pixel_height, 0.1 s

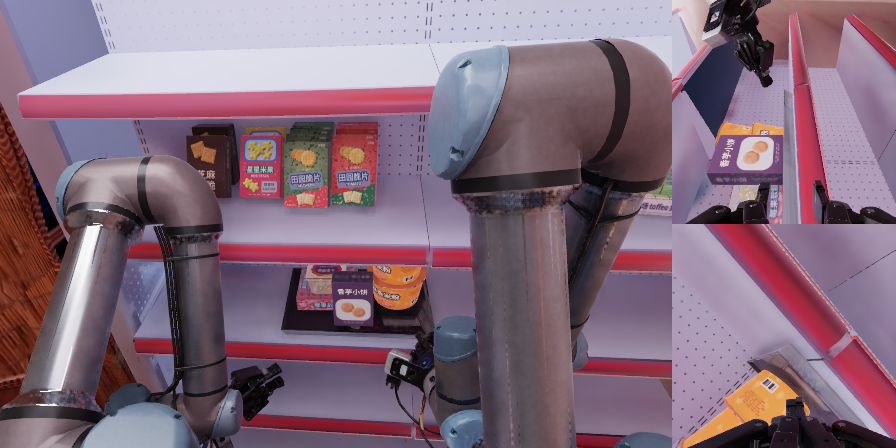R 147 727 651, -6 36 93, -70 65 -30, 0. L -166 777 606, 81 -1 58, 0 100 1, 37. Camera 790, -3 55 84, 100 5 0

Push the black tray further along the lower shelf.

R431337062498501513501 L276376013500500500499
